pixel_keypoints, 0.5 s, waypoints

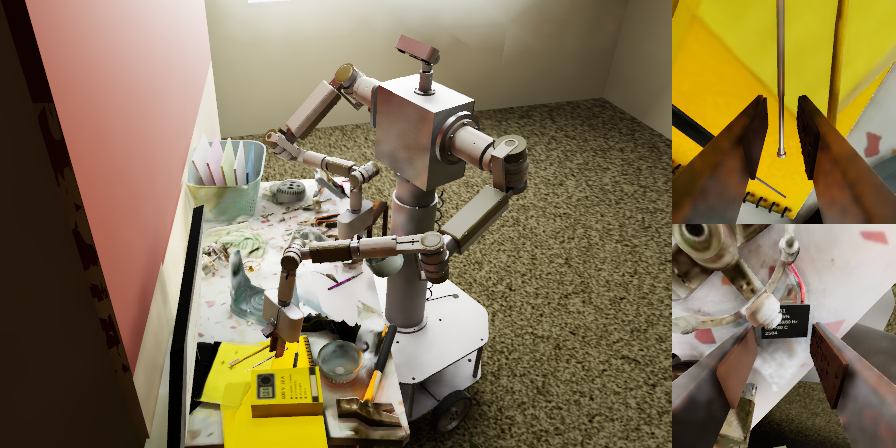R 69 82 2123, 1 76 65, 71 -46 53, 41. L -171 363 1698, -17 88 45, -62 -45 65, 22. Camera 1289, 0 -83 -56

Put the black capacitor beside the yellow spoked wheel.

R519498502514541503524531500 L446638500436681502446696498
